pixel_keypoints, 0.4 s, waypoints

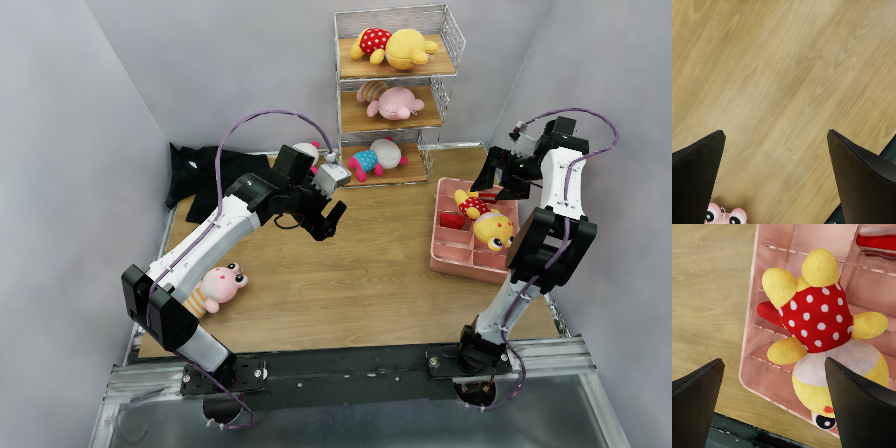R 401 -88 926, -35 4 93, 91 23 34, 81. L -33 -11 838, 55 8 83, 60 65 -46, 81. Camera 935, -3 -56 -83

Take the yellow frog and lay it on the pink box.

done
